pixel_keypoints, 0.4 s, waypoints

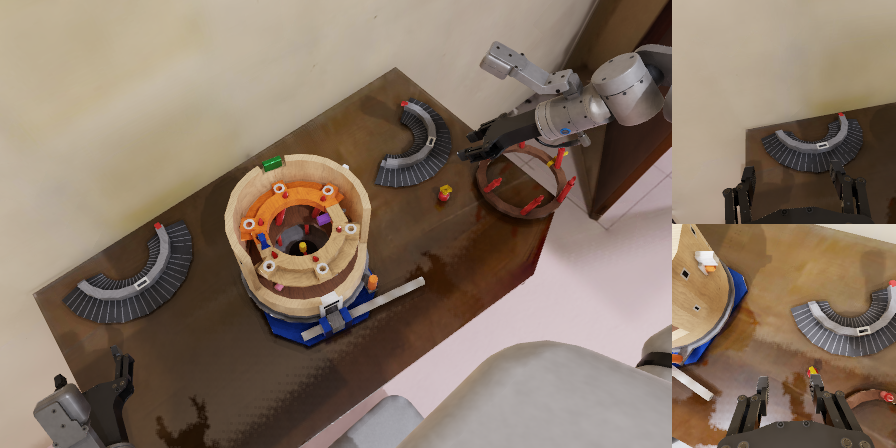R 230 -135 824, -58 14 80, 48 -74 47, 39. L -347 202 675, -50 -60 62, 85 -45 26, 72. Camera 901, 0 -48 -88

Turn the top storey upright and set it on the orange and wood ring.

R722430631664460638683433627 L273826500289688501222741499
